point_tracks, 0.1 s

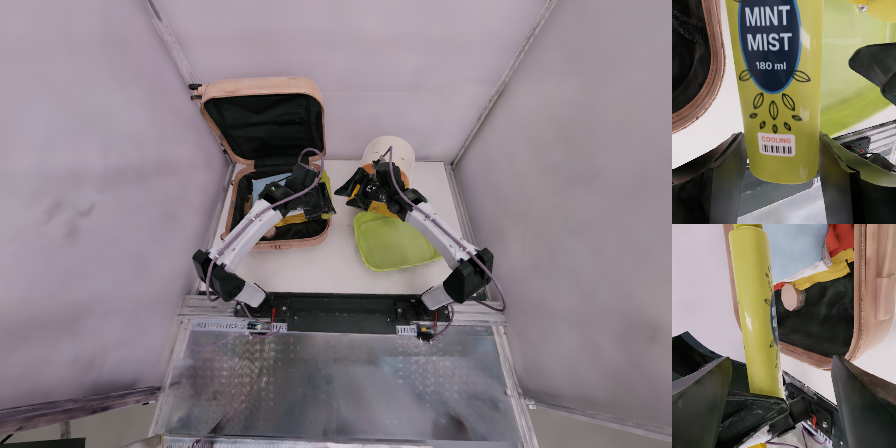R 29 -95 841, -69 -23 69, 57 42 70, 67. L -32 -46 837, 43 -4 90, 86 -28 -42, 44. Camera 969, 0 -49 -87
0: (371.5, 202.2, 0.758)
1: (337.2, 189.9, 0.810)
2: (350.9, 202.6, 0.872)
10: (308.3, 210.3, 0.729)
11: (334.7, 207.9, 0.824)
12: (319.1, 213.5, 0.851)

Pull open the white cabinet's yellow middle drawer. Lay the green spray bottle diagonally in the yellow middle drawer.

0: (371.0, 200.5, 0.753)
1: (335.8, 188.1, 0.801)
2: (349.1, 201.1, 0.864)
10: (309.1, 209.7, 0.727)
11: (331.2, 209.0, 0.828)
12: (326.3, 210.8, 0.838)
